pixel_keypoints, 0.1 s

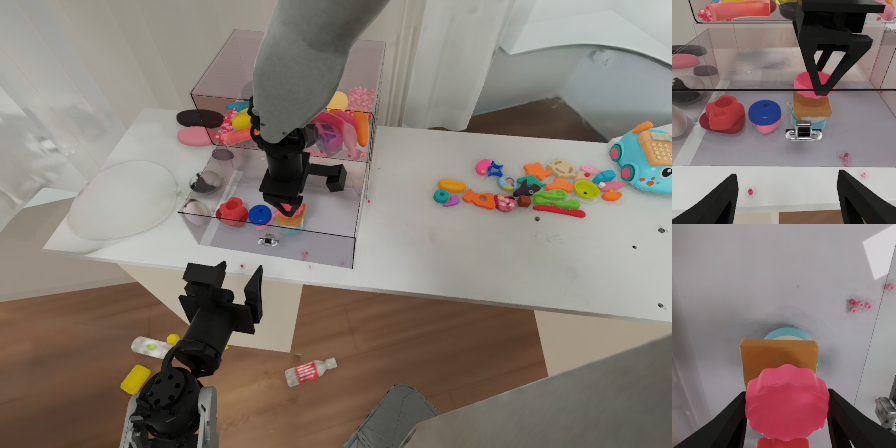R -89 -42 647, -3 57 82, -17 81 -56, 48. L -157 77 548, 17 -65 75, 99 13 -10, 61. Base. Head -45 55. Camera 597, 0 -57 -82

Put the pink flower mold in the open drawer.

R448403506458451502450488508 L373666500430575499381564500 B500500500 E501500
